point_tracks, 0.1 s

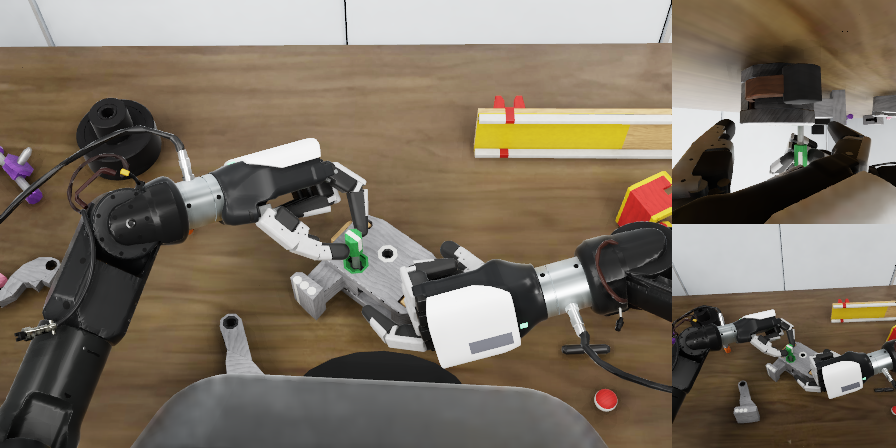R 76 62 904, -52 -29 80, -77 57 -29, 93, tips -5 81 187, -4 193 181, -14 122 115, -33 124 111, -52 127 109. L 16 17 896, 74 67 10, 61 -73 31, 16, tips 9 126 177, 7 160 174, 17 123 114, 36 124 110, 55 127 108. Camera 864, -6 -52 -85
0: (488.6, 331.2, 0.808)
1: (451.5, 253.0, 0.921)
2: (368.8, 318.4, 0.888)
3: (-0.005, 0.081, 0.187)
4: (-0.004, 0.193, 0.181)
5: (-0.014, 0.122, 0.115)
6: (-0.033, 0.124, 0.111)
7: (-0.052, 0.127, 0.109)
10: (263.0, 160.0, 0.884)
11: (362.7, 227.8, 0.902)
12: (341.1, 253.7, 0.891)
13: (0.009, 0.126, 0.177)
14: (0.007, 0.160, 0.174)
15: (0.017, 0.123, 0.114)
16: (0.036, 0.124, 0.110)
17: (0.055, 0.127, 0.108)

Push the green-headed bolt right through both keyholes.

0: (488.7, 331.1, 0.808)
1: (453.0, 251.7, 0.921)
2: (367.3, 319.5, 0.887)
4: (-0.004, 0.192, 0.181)
10: (264.1, 164.7, 0.890)
11: (358.2, 237.6, 0.906)
12: (346.2, 252.0, 0.900)
13: (0.009, 0.125, 0.177)
